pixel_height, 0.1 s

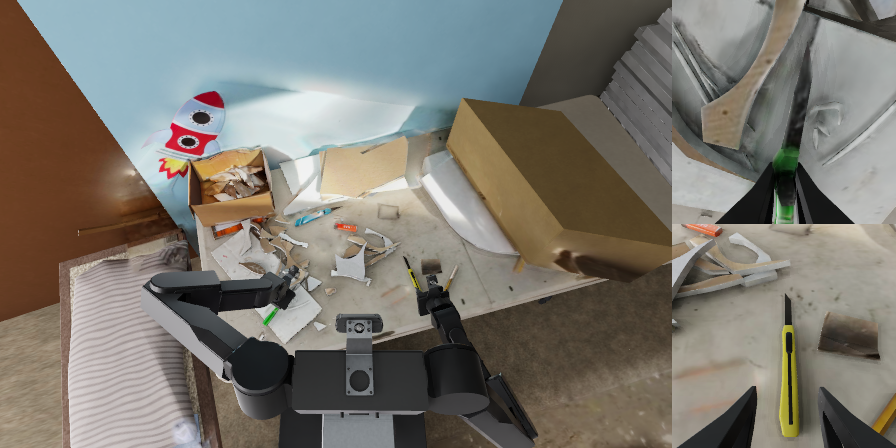R 261 1281 444, -22 61 76, 96 0 28, 42. L -214 1318 414, 0 100 0, 84 0 -54, 13. Camera 1355, -2 88 48, 100 2 0

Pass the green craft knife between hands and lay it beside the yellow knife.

R423289075500500500501 L281301041501499500489
